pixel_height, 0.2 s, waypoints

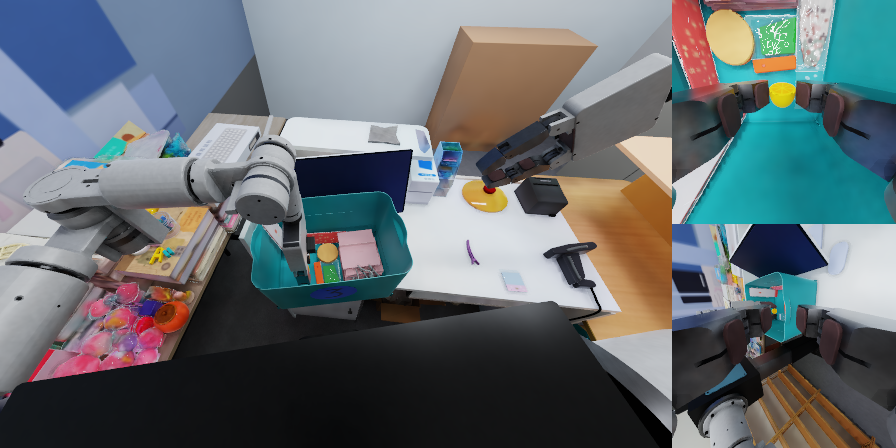R 363 363 405, -76 65 -5, 65 76 0, 47. L -100 669 291, 0 100 0, 7 0 -100, 38. Base. Head -9 54. Camera 751, 0 81 58, 100 0 0

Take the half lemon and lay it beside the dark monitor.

R482169408500496526510 L306269088501500500499 E500500
